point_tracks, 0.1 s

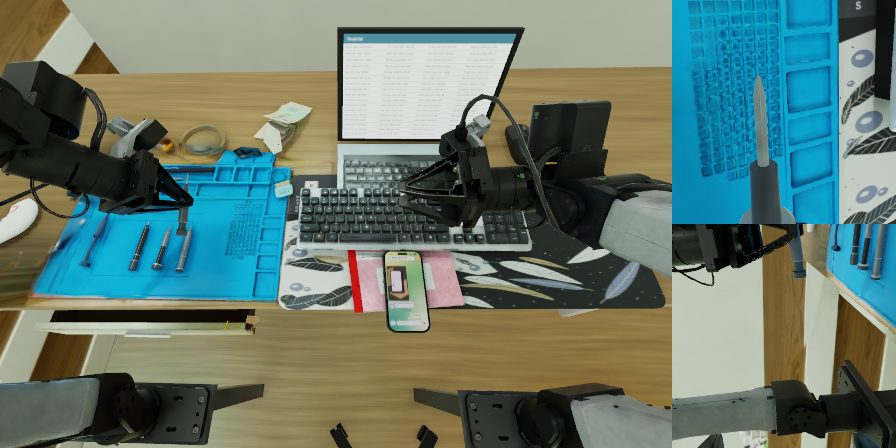R 99 -41 406, -98 3 18, 18 43 89, 37. L -245 -37 478, 52 23 82, 85 -20 -48, 13. Camera 551, -1 -45 -89
0: (506.3, 189.1, 0.384)
1: (410.3, 181.4, 0.380)
2: (408.6, 203.6, 0.431)
10: (91.4, 172.3, 0.379)
11: (187.8, 198.2, 0.470)
12: (175.1, 203.2, 0.486)

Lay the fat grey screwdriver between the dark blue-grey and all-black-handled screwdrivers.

0: (518.3, 192.1, 0.378)
1: (422.2, 183.7, 0.369)
2: (417.6, 207.4, 0.420)
10: (77.0, 180.6, 0.388)
11: (165.7, 209.7, 0.489)
12: (157.1, 211.9, 0.496)
